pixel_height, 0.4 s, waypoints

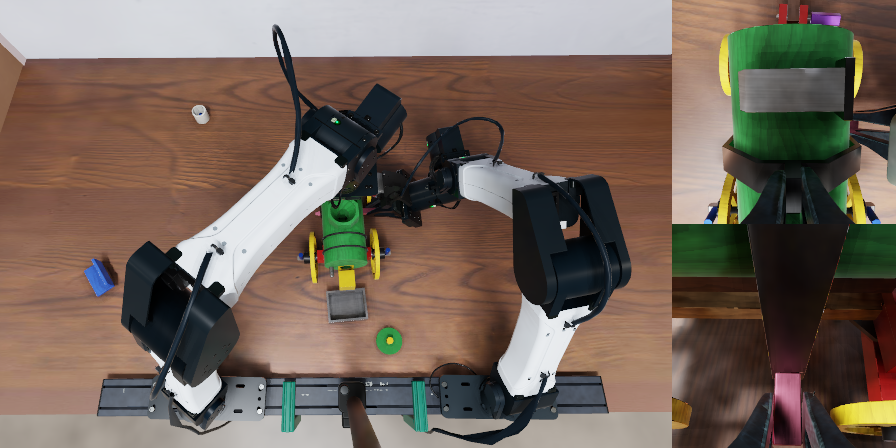R 72 745 296, -82 57 -5, -5 1 100, 11. L 7 617 291, -2 96 27, 100 0 5, 7. Camera 794, 0 94 34, 100 0 0

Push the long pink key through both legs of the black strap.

R373209049500499501513 L342186175499499499493
